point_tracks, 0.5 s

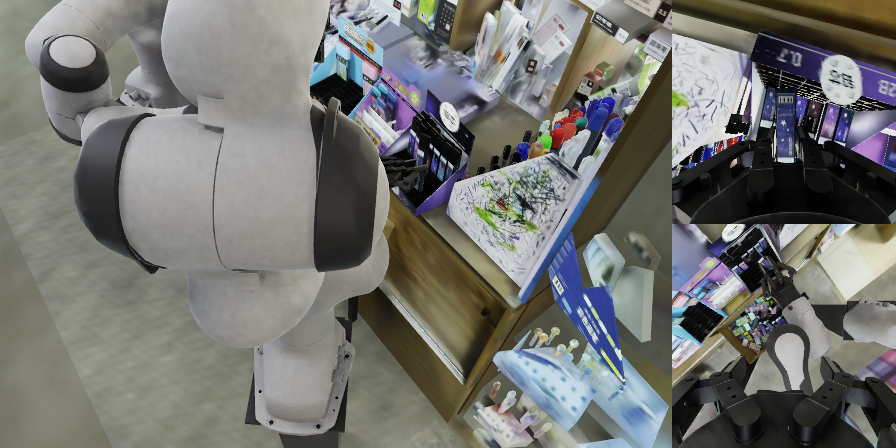R -24 -286 815, 1 61 80, -8 79 -60, 85. L 168 -119 1106, 85 -22 49, -53 -49 70, 22. Camera 925, 0 -58 -81
0: (317.9, -37.2, 0.719)
1: (323.8, 21.3, 0.847)
2: (316.8, 60.5, 0.783)
10: (369.2, 177.8, 1.048)
11: (409.4, 163.6, 1.121)
12: (421.9, 171.7, 1.092)

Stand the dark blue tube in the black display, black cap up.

0: (317.9, -37.2, 0.719)
1: (323.8, 21.3, 0.847)
2: (316.9, 60.5, 0.783)
10: (370.5, 178.7, 1.049)
11: (412.8, 168.5, 1.118)
12: (418.9, 172.1, 1.104)
